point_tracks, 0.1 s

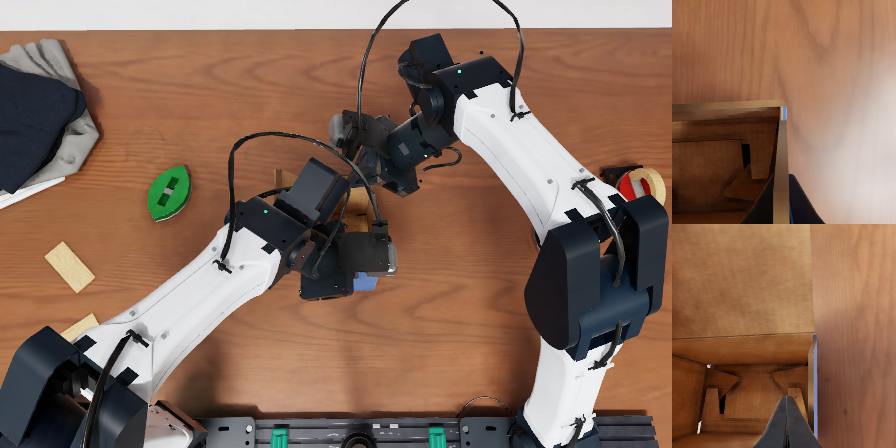R 27 -63 710, -67 40 63, -4 -86 51, 0. L 23 74 711, 48 32 82, 2 93 -37, 2. Camera 795, 0 -34 -94
0: (417.6, 140.1, 0.635)
1: (354.7, 186.9, 0.705)
2: (354.0, 175.8, 0.715)
10: (308.5, 252.4, 0.613)
11: (351.6, 281.8, 0.707)
12: (351.2, 267.0, 0.715)

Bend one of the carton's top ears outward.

0: (413.0, 131.4, 0.650)
1: (352.9, 179.5, 0.720)
2: (352.3, 169.0, 0.731)
10: (307.7, 252.9, 0.615)
11: (349.8, 281.5, 0.710)
12: (349.3, 268.4, 0.717)
